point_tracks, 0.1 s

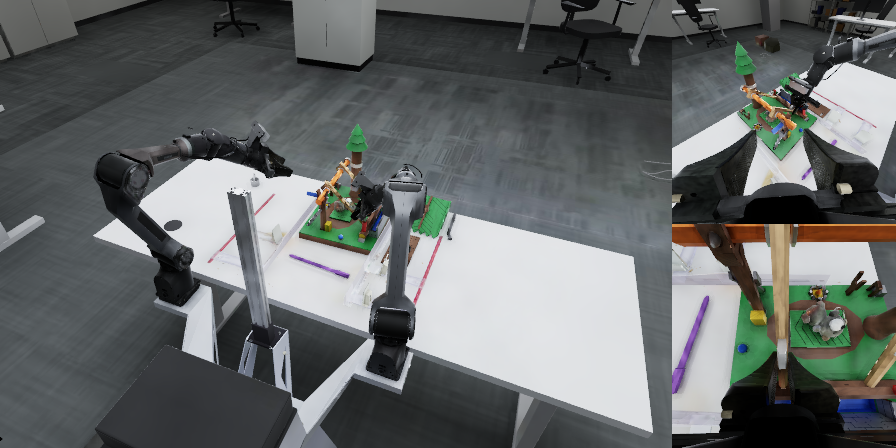R 63 -31 1397, -54 50 67, 37 -58 73, 12. L -147 -163 1247, 78 18 60, 42 57 -71, 59. Camera 926, -1 -78 -62
0: (379.3, 193.4, 1.316)
1: (354.4, 216.9, 1.386)
2: (357.8, 211.2, 1.409)
10: (245.2, 154.4, 1.175)
11: (288.4, 173.0, 1.219)
12: (279.1, 159.6, 1.275)

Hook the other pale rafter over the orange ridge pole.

0: (380.1, 194.4, 1.318)
1: (355.7, 216.8, 1.391)
2: (357.9, 213.3, 1.406)
10: (245.3, 154.5, 1.175)
11: (288.5, 173.1, 1.219)
12: (279.1, 159.7, 1.275)
